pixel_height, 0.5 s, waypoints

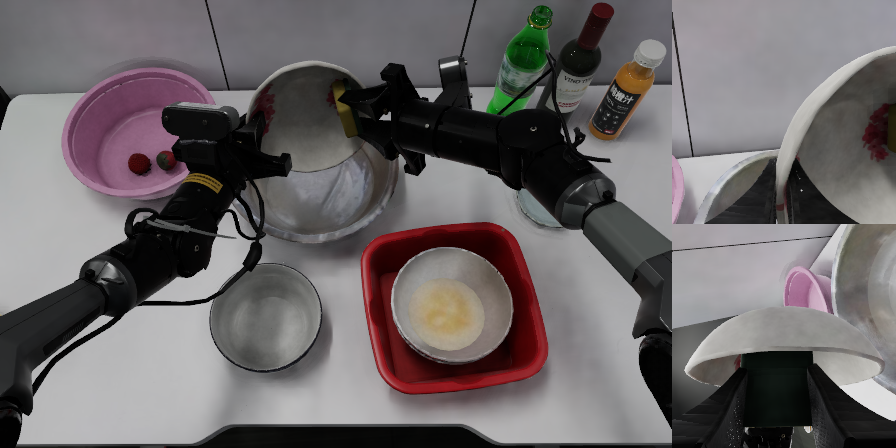R 12 582 447, -78 36 51, 24 93 -28, 34. L -115 604 451, 29 28 91, 95 -15 -26, 4. Camera 846, -2 89 45, 100 2 0

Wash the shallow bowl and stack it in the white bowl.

R379126276499501499466 L253121242500499501496
